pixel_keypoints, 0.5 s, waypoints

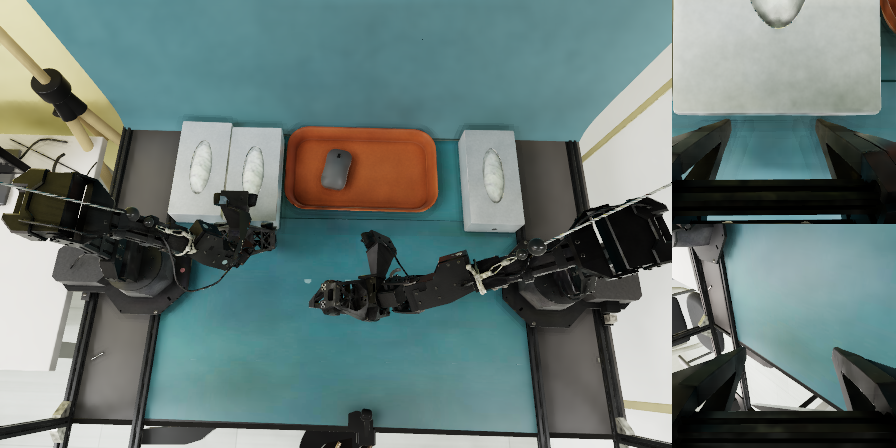R -18 159 843, -72 21 67, 70 26 67, 65. L -209 11 1041, 2 -26 97, 100 2 -1, 65. Camera 1021, 0 -33 -95

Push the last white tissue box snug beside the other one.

R538613500476617502504625498 L402519512428498511397497509
